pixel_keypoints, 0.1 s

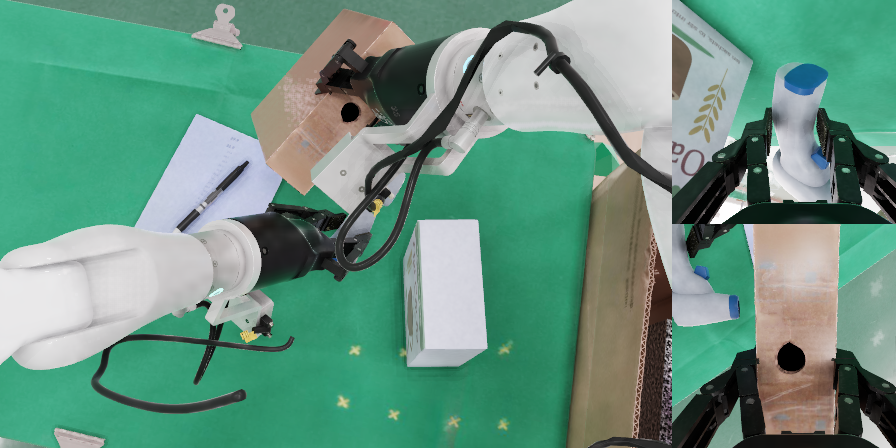R 8 -119 691, -37 -10 92, -72 -60 -36, 46. L 18 8 843, 50 -10 86, -74 -57 36, 37. Camera 895, 0 -30 -95

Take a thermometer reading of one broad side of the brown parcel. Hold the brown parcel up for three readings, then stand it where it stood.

R562309500515331488500310511 L461528500508503492521517508
